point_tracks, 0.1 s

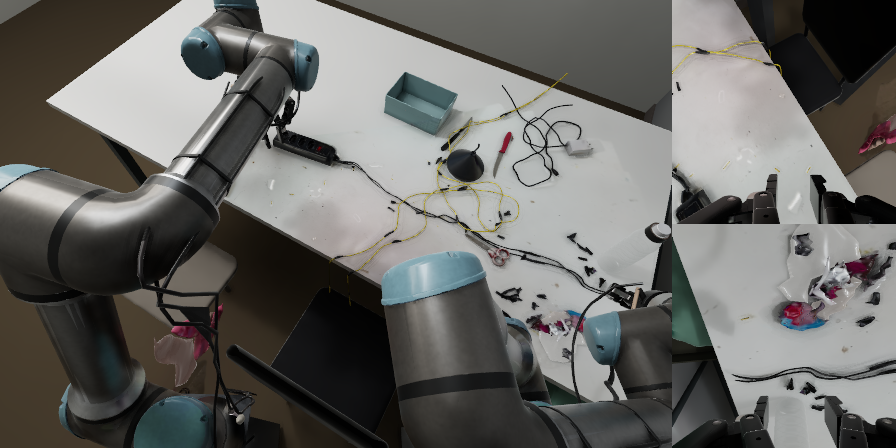R 626 169 826, 28 7 96, -81 -52 28, 50. L -148 -201 916, 11 66 74, -87 42 -25, 30. Camera 952, 2 -49 -87
0: (655.3, 310.5, 0.711)
1: (643.4, 312.0, 0.816)
2: (610.3, 293.3, 0.836)
10: (261.4, 93.8, 0.828)
11: (264.4, 143.7, 0.910)
12: (283.6, 136.0, 0.923)

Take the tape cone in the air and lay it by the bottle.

done
